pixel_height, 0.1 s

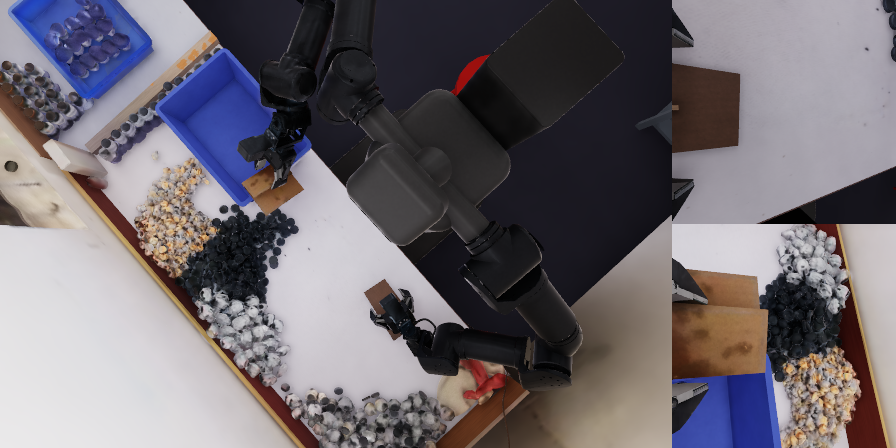R -186 1180 186, -39 75 -53, -63 20 75, 67. L 156 1380 -174, -31 85 43, 82 0 57, 100. Camera 1418, 0 100 5, 100 0 0

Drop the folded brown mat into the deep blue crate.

R262168234500502501494 L387303036498501499503
